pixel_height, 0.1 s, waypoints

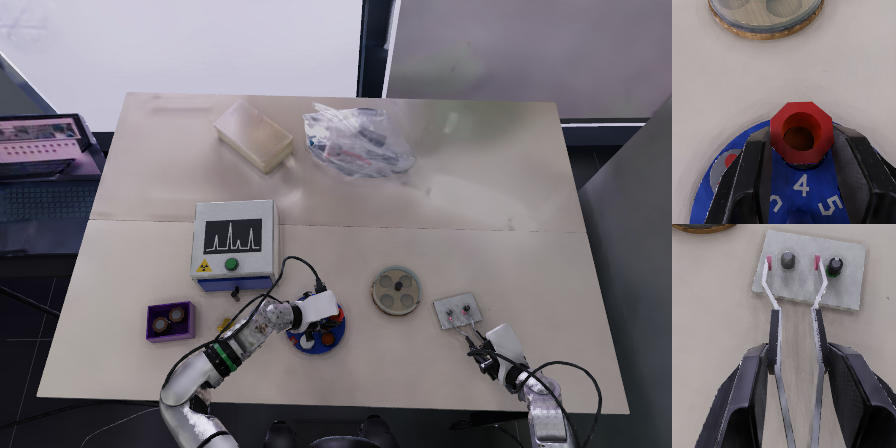R 299 929 174, -31 71 63, 90 1 44, 31. L 1 945 239, 72 67 21, 27 1 -96, 30. Camera 985, 0 90 43, 100 0 0

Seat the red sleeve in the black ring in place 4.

R480345055500500500497 L334316046493499514470
